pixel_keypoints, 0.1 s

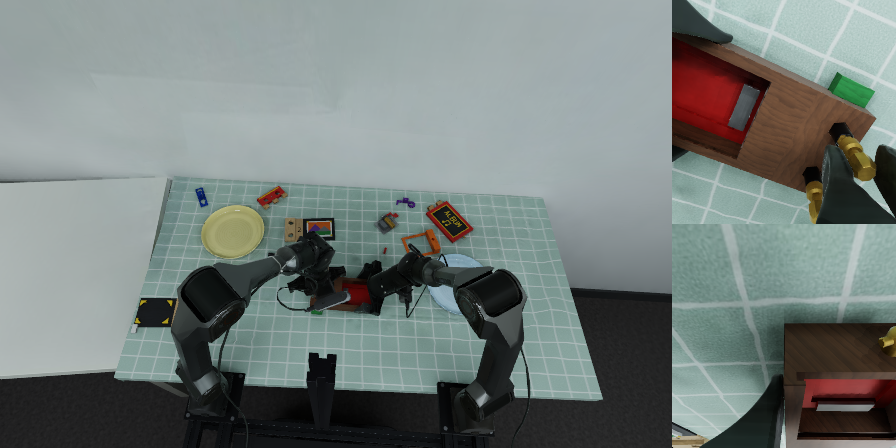R 67 193 1066, -52 42 74, -8 84 -53, 86. L -47 173 1009, -2 53 85, -95 26 -19, 24. Camera 1025, 3 -53 -85

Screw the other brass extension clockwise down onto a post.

R552585500525581498523631502 L481569499473603499492595500
